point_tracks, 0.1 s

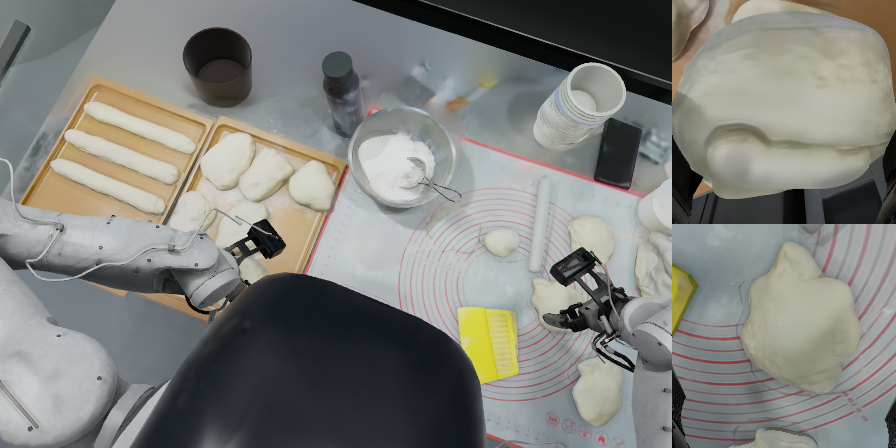R 451 147 929, -18 -6 98, 85 -51 12, 120. L -191 118 956, 4 21 98, 63 76 -19, 108. Camera 1024, 0 -24 -97
0: (616.0, 315.3, 0.811)
1: (540.5, 319.6, 0.921)
2: (597.8, 280.9, 0.938)
10: (223.1, 277.6, 0.838)
11: (259.0, 309.1, 0.944)
12: (220.9, 258.8, 0.968)

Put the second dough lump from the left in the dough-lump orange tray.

0: (615.7, 315.0, 0.814)
1: (540.6, 320.2, 0.923)
2: (597.3, 281.1, 0.941)
10: (187.2, 268.2, 0.843)
11: (224.5, 286.8, 0.955)
12: (189.7, 261.7, 0.966)
